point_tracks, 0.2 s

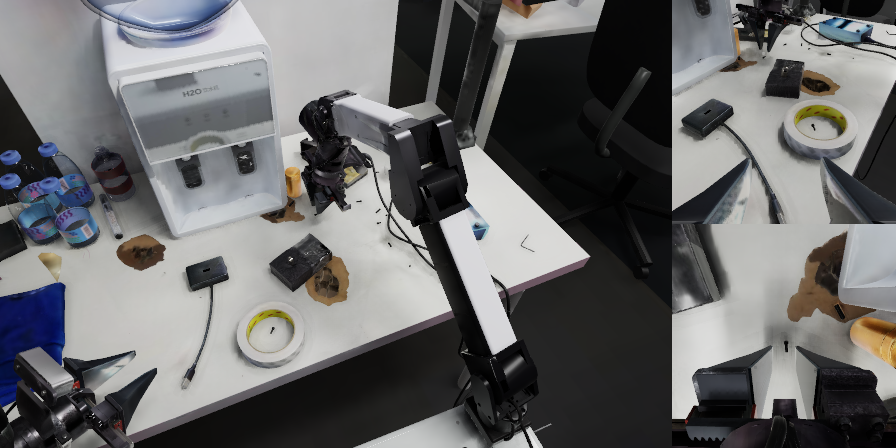R -40 -37 933, -21 66 72, -48 -71 51, 20. L -258 187 584, 54 -37 75, 82 42 -39, 39. Camera 706, 0 -66 -75
0: (328.1, 163.0, 0.847)
1: (321.5, 213.0, 0.923)
2: (312.7, 199.8, 0.944)
10: (44.4, 432.5, 0.494)
11: (154.1, 379.0, 0.573)
12: (124.9, 354.5, 0.596)

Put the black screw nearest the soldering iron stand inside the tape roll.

0: (327.5, 166.6, 0.854)
1: (321.1, 216.2, 0.930)
2: (312.1, 202.6, 0.952)
10: (44.3, 432.4, 0.494)
11: (154.3, 379.0, 0.573)
12: (124.6, 354.2, 0.596)
